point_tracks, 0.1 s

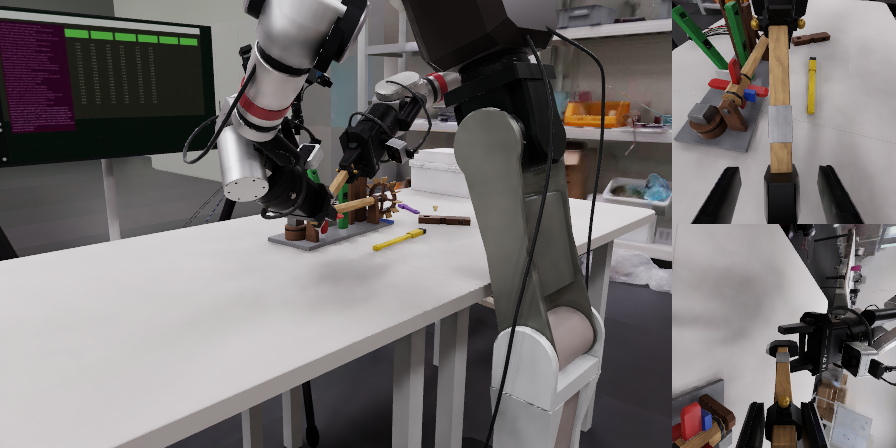R 21 -109 1084, -44 67 -60, -26 -74 -63, 26. L -40 -20 997, 43 33 84, 87 12 -49, 59. Camera 316, 0 -97 -24
0: (369.6, 137.0, 1.157)
1: (349.0, 179.4, 1.099)
2: (343.4, 161.4, 1.070)
10: (281.7, 188.6, 0.896)
11: (332.9, 215.5, 0.978)
12: (297.2, 210.9, 1.016)

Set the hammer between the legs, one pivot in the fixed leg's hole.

0: (369.6, 137.0, 1.157)
1: (348.2, 177.1, 1.095)
2: (344.2, 163.9, 1.074)
10: (283.2, 190.1, 0.896)
11: (324.6, 215.2, 0.989)
12: (307.1, 212.9, 1.007)
